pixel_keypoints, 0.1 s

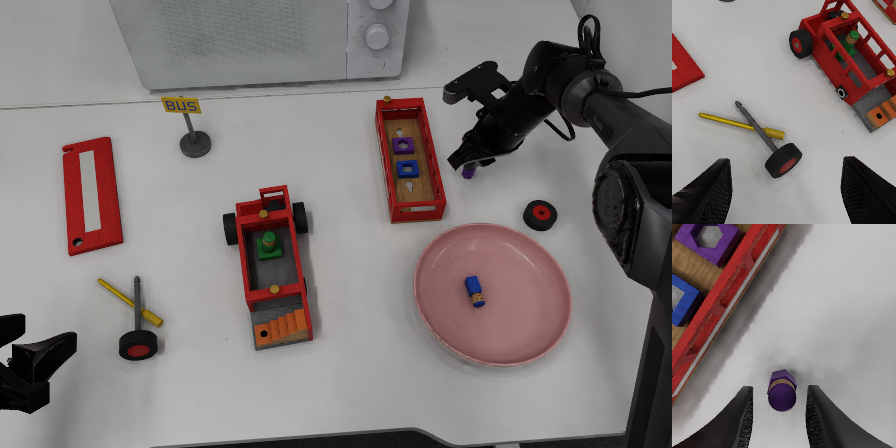R 210 -102 823, -17 31 94, 81 -50 31, 28. L -293 110 540, 36 -20 91, 92 22 -31, 59. Camera 693, 0 -53 -85

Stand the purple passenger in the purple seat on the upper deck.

R678346508626415506651390508 L108753500238685499174648501
